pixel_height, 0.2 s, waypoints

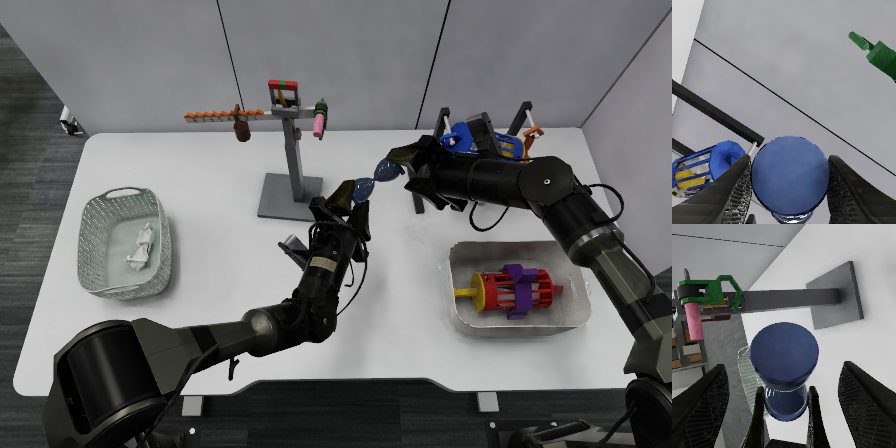R 105 572 391, -68 54 50, 50 84 -22, 62. L 26 615 369, 32 9 94, -50 -83 24, 41. Camera 857, 0 89 46, 100 0 0

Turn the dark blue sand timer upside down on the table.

R402167279501502499501 L354196242500500500459
